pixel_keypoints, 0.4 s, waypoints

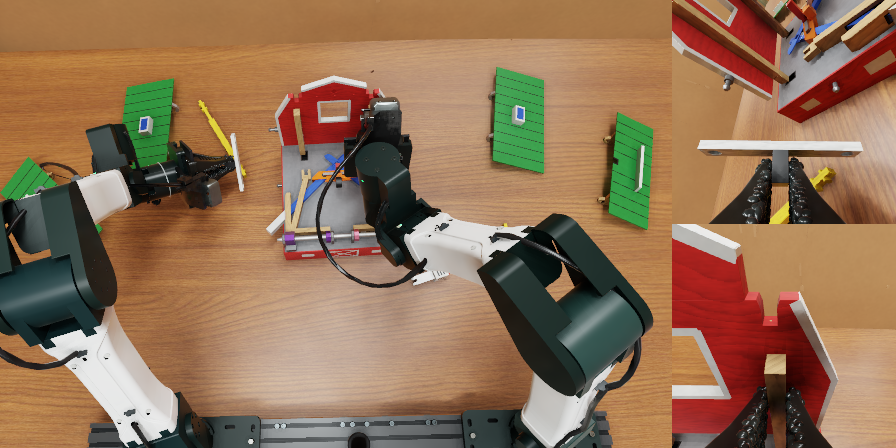R 58 -168 741, -6 -83 56, 100 -6 2, 10. L -192 -107 799, 85 -30 44, 5 87 50, 9. Camera 789, 0 -35 -94

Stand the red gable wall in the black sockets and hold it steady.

R545439515530359517542357517 L324437500394418497391403503
